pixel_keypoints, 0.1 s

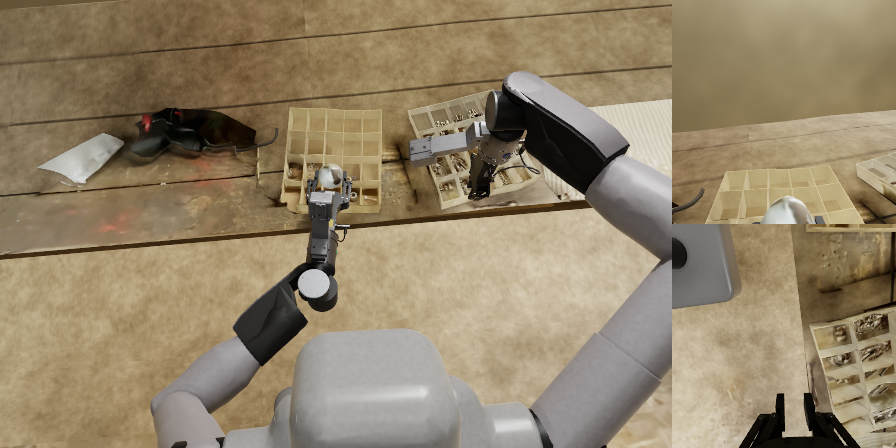R 266 -67 1040, 1 40 91, 5 -91 40, 17. L -12 -97 1134, 9 -85 52, 100 7 -5, 51. Camera 1101, -2 -40 -92

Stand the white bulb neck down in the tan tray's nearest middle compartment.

R651401500636459501635438499 L489510513501438513488437511
